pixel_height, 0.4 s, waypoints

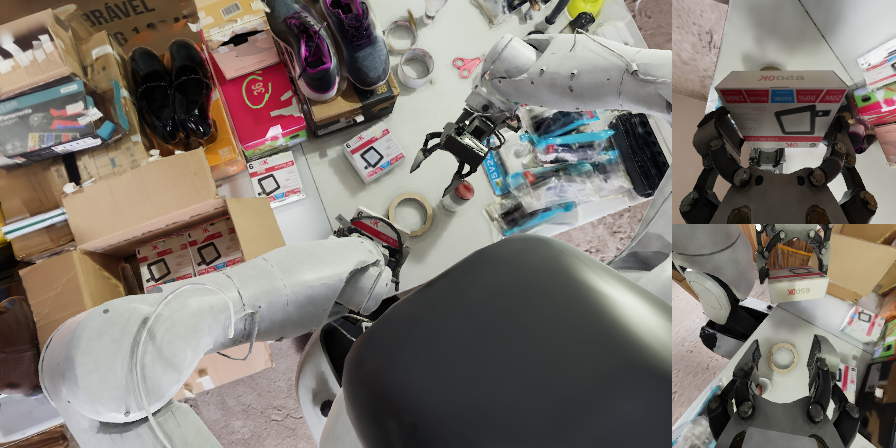R 172 858 221, -56 42 -72, -79 0 61, 68. L 67 879 110, 20 94 29, -88 4 48, 118. Camera 1069, 0 99 16, 100 0 0

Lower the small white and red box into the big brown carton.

R440166217501501499499 L357240230492482501495
